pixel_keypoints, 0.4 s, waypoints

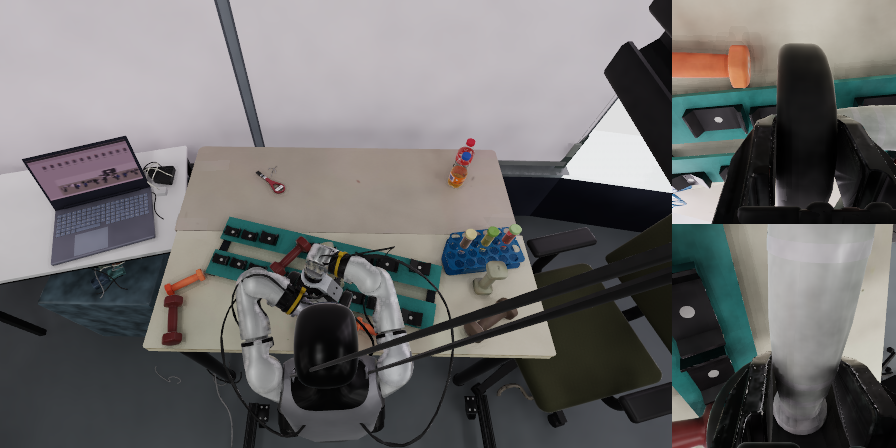R -91 210 1041, -27 65 71, -34 62 -70, 32. L 8 257 986, 9 22 97, -93 -32 16, 27. Camera 1092, -1 -53 -85

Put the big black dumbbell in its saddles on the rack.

R511548444499560458494566484 L515634474523618474529625476
